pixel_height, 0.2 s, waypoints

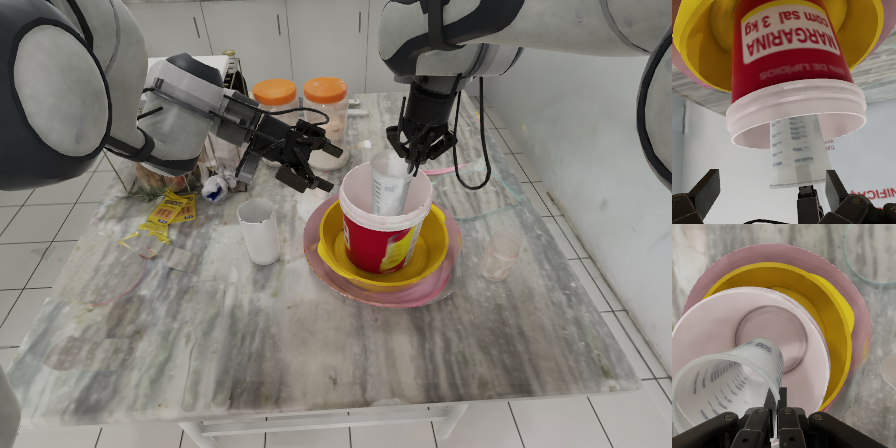R 144 460 597, -8 100 0, 100 8 -2, 5. L -3 458 589, 88 47 -11, 20 -14 97, 88. Camera 717, -1 72 70, 100 1 0

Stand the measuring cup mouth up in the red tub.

R405181217501500501495 L332172248509511508496
